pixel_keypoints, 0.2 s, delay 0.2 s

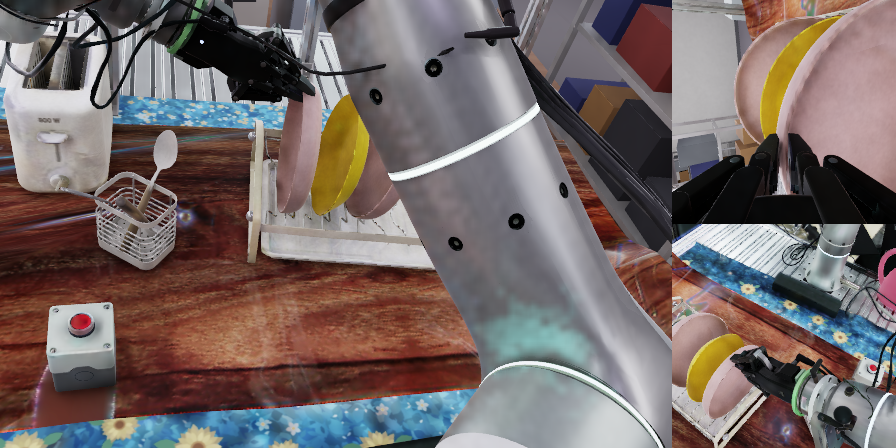R -44 -192 911, 80 38 47, -60 61 52, 3. Camera 732, 20 -71 -68

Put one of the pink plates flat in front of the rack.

R400228488475285490468299487
